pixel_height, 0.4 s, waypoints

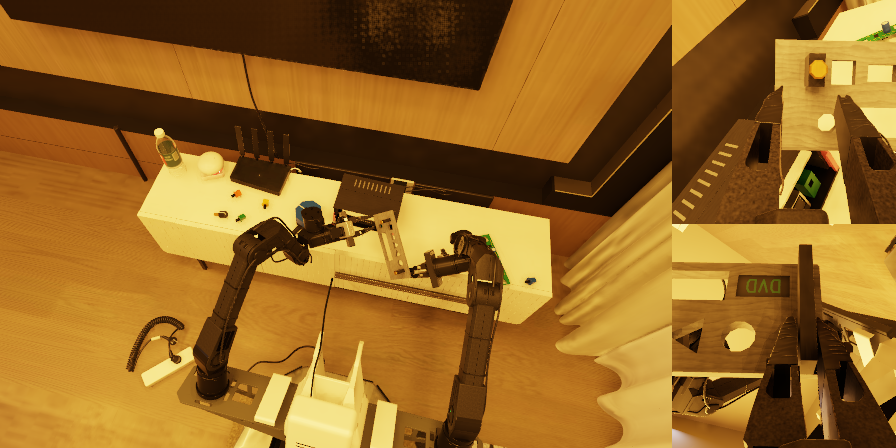R 234 1216 542, -85 52 3, 27 49 -83, 8. L 110 1122 662, 96 -3 28, 26 50 -83, 25. Camera 1320, 1 86 51, 100 -1 0

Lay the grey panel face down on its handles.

R410273106500500500492 L384221199500500498499
